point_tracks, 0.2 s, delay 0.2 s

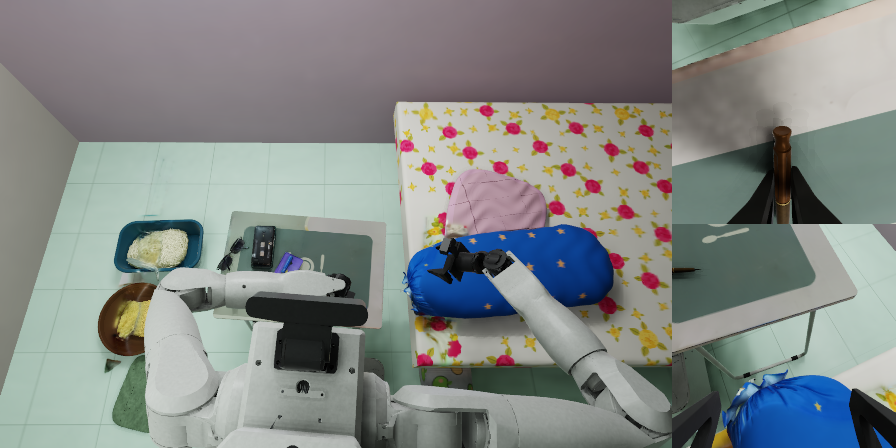R 315 114 1243, -65 1 76, 41 -83 36, 80. L 3 271 1348, -1 40 91, -93 -33 13, 11. Camera 1362, 1 -40 -92
0: (469.9, 262.5, 1.152)
1: (430.2, 273.8, 1.224)
2: (440.4, 246.4, 1.261)
10: (337.5, 294.5, 1.238)
11: (332.8, 301.2, 1.350)
12: (341.0, 304.4, 1.346)

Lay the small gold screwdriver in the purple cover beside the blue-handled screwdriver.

0: (470.0, 262.4, 1.152)
1: (430.3, 273.8, 1.224)
2: (440.4, 246.3, 1.261)
10: (337.7, 291.9, 1.214)
11: (334.7, 299.5, 1.325)
12: (340.2, 301.6, 1.322)
